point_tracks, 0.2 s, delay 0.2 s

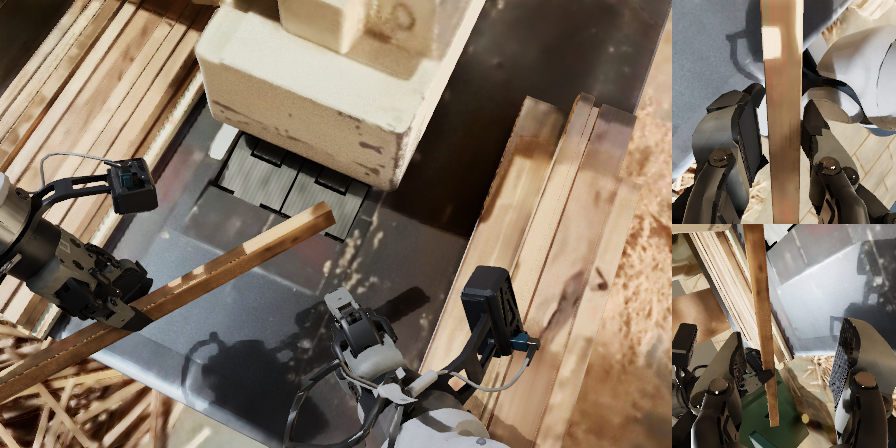R 11 90 551, -28 -37 88, 35 82 46, 59. L -205 89 621, 56 54 63, 41 48 -77, 22. Camera 764, 0 -34 -94
0: (398.0, 408.1, 0.445)
1: (333.2, 289.6, 0.532)
2: (362.9, 355.0, 0.569)
10: (33.1, 250.9, 0.545)
11: (138.7, 323.6, 0.604)
12: (132.3, 299.2, 0.637)

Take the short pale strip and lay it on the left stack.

0: (403.3, 413.1, 0.439)
1: (337.1, 292.1, 0.526)
2: (367.4, 358.2, 0.563)
10: (-27.9, 240.0, 0.548)
11: (83.1, 296.1, 0.628)
12: (79.4, 284.1, 0.642)
